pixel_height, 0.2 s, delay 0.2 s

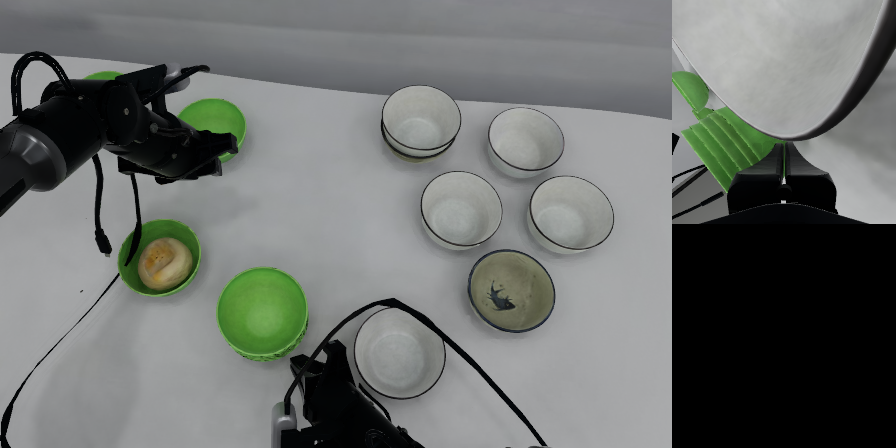R -41 706 117, -53 57 62, -6 71 -70, 0. L -170 621 357, 21 94 28, -97 24 -8, 27. Camera 751, 0 91 41, 100 0 0

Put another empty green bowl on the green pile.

R302366046500500500500 L183146108498488502501
